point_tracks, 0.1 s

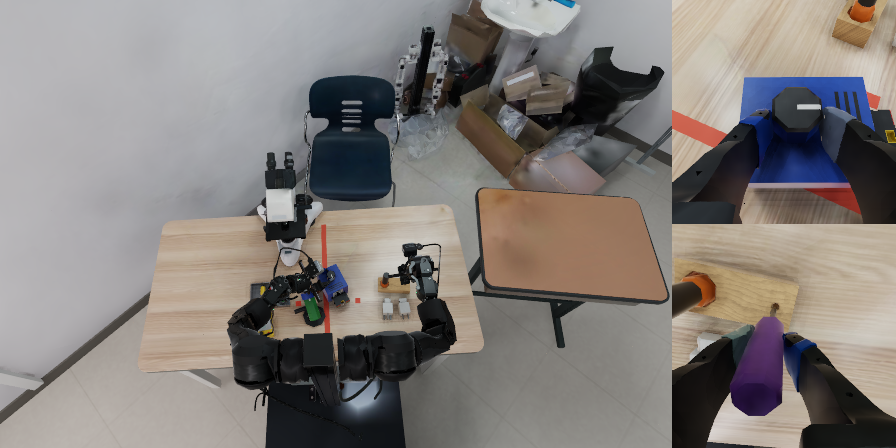R 252 185 1358, -2 30 95, 99 -14 7, 19. L -22 184 1383, 80 -11 59, 44 77 -46, 30. Camera 1380, -2 -50 -86
0: (415.6, 270.8, 1.243)
1: (402.8, 277.9, 1.356)
2: (413.6, 276.2, 1.359)
10: (300.8, 282.6, 1.313)
11: (332.8, 281.8, 1.372)
12: (326.6, 270.1, 1.395)

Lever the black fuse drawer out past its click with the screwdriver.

0: (415.7, 272.3, 1.246)
1: (405.6, 279.0, 1.360)
2: (411.2, 278.2, 1.361)
10: (300.8, 282.6, 1.313)
11: (330.9, 278.2, 1.378)
12: (328.5, 273.6, 1.388)
